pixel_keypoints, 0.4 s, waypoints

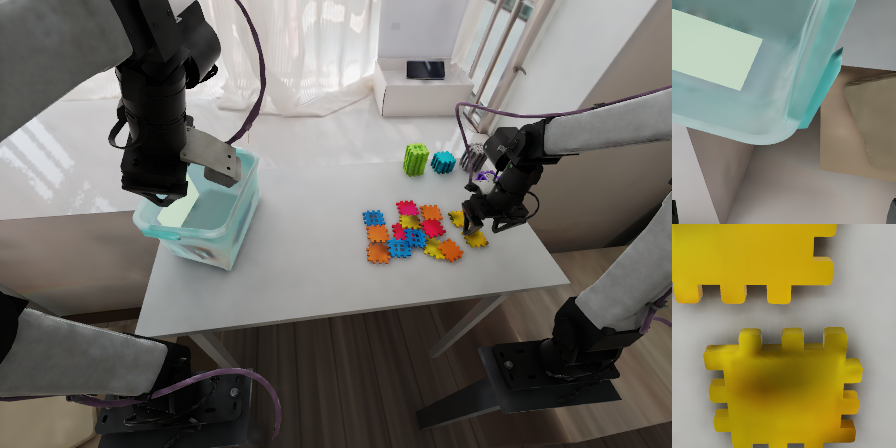R 341 13 684, -5 64 77, 99 -7 12, 67. L -249 -63 425, -40 45 80, 12 89 -44, 61. Camera 560, 5 -63 -78

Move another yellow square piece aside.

R595424514560479522599486503 L323346499327474497335401501
